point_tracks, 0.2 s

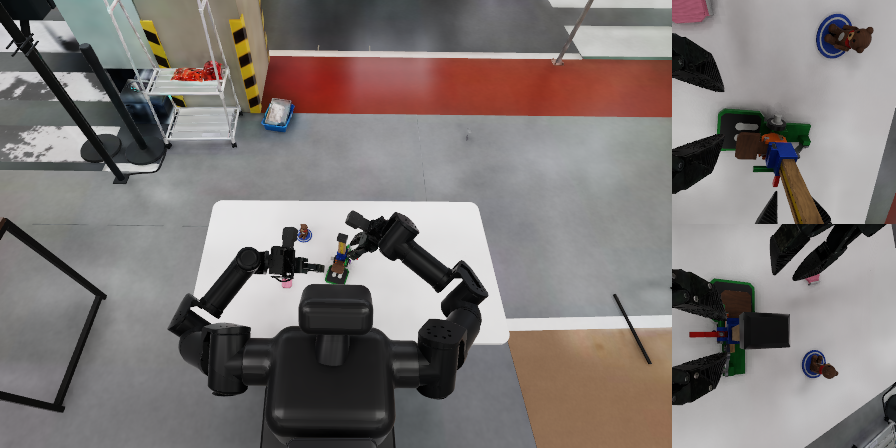R 55 98 1433, -48 33 82, 31 -81 50, 39. L -76 175 1428, 46 21 86, 89 -6 -46, 51. Camera 1384, 1 -54 -84
0: (367.4, 240.6, 1.335)
1: (348.1, 256.2, 1.418)
2: (352.6, 243.2, 1.448)
10: (298.8, 266.4, 1.325)
11: (324.1, 269.9, 1.412)
12: (308.1, 269.9, 1.444)

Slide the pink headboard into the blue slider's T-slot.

0: (365.8, 241.5, 1.341)
1: (346.6, 257.2, 1.423)
2: (351.1, 244.1, 1.453)
10: (294.6, 272.5, 1.315)
11: (318.3, 274.5, 1.410)
12: (301.3, 274.2, 1.437)
